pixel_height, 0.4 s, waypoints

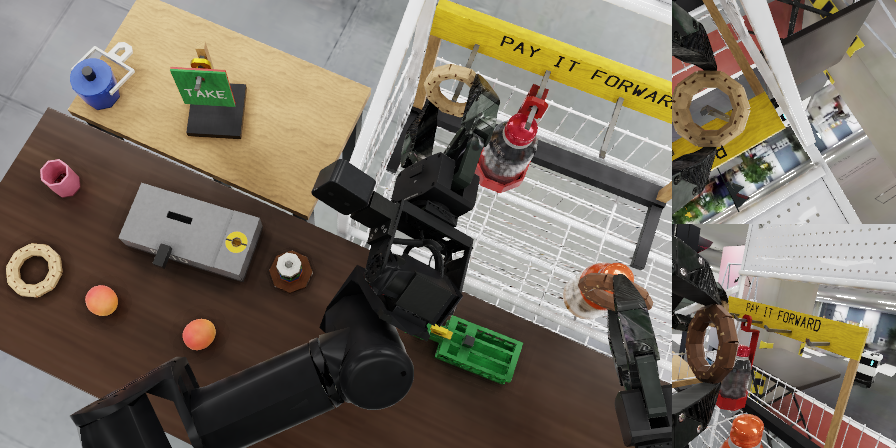R 299 764 166, -9 14 99, 26 96 -11, 74. L 141 759 397, 24 16 96, 54 -84 0, 74. Camera 985, 0 96 29, 100 0 0

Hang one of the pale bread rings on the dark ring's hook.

R615283221500500500486 L470060218500500500486
